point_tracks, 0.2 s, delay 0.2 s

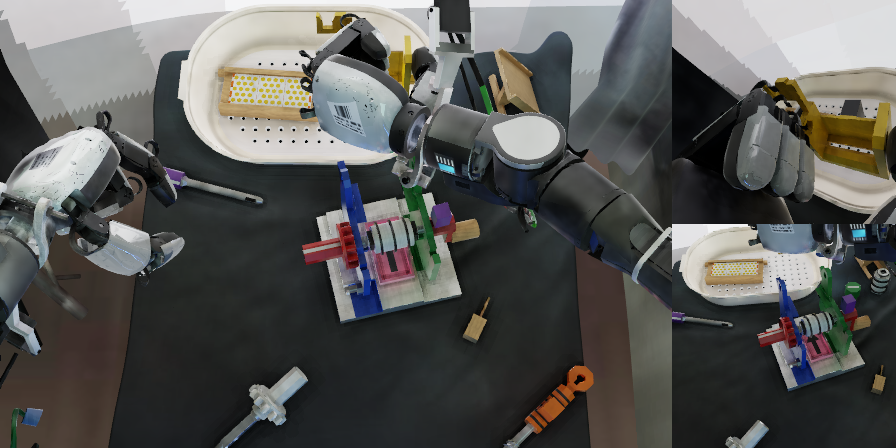R 45 -179 801, 13 -54 83, 99 10 -9, 67, tips 10 119 82, 14 26 89, 20 76 14, 36 76 4, 53 77 -6. L -156 -4 710, 93 -3 36, -21 -87 46, 32, tips 43 -99 62, 39 -41 65, 22 -65 6, 36 -66 -10, 51 -64 -22. Camera 843, -2 -37 -93
0: (368.7, 99.1, 0.701)
1: (338.1, 49.5, 0.805)
2: (420.5, 56.2, 0.798)
3: (0.010, 0.119, 0.082)
4: (0.014, 0.026, 0.089)
5: (0.020, 0.076, 0.014)
6: (0.036, 0.076, 0.004)
7: (0.053, 0.077, -0.006)
10: (28.3, 224.1, 0.667)
11: (164.8, 195.8, 0.722)
12: (170.8, 244.5, 0.698)
13: (0.043, -0.099, 0.062)
14: (0.039, -0.041, 0.065)
15: (0.022, -0.065, 0.006)
16: (0.036, -0.066, -0.010)
17: (0.051, -0.064, -0.022)

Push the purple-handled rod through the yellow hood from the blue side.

0: (391.8, 172.7, 0.654)
1: (358.5, 88.7, 0.736)
2: (402.5, 87.0, 0.737)
10: (28.3, 224.0, 0.667)
11: (164.9, 196.6, 0.722)
12: (170.7, 243.6, 0.698)
14: (0.038, -0.042, 0.064)
